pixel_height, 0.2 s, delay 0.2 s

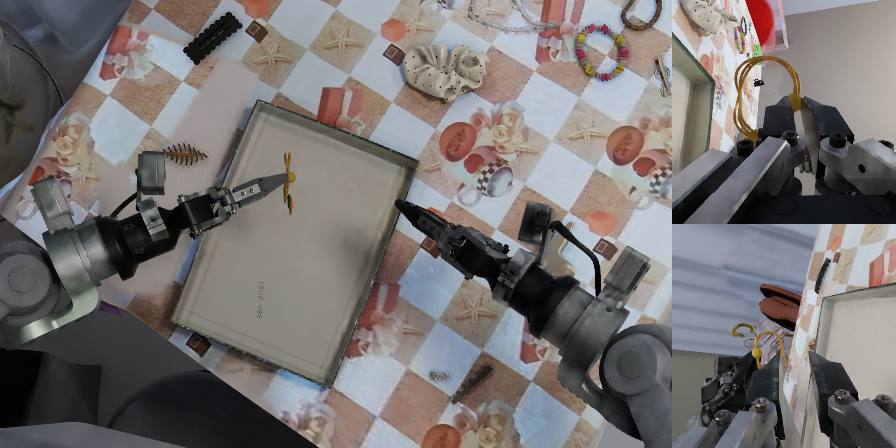R 74 944 202, -77 25 60, 40 91 13, 20. L -60 945 231, 90 11 41, 17 -98 -11, 9. Camera 1107, 0 98 19, 100 0 0

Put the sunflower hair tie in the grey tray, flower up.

R379196153498495515500 L307179172500500482491
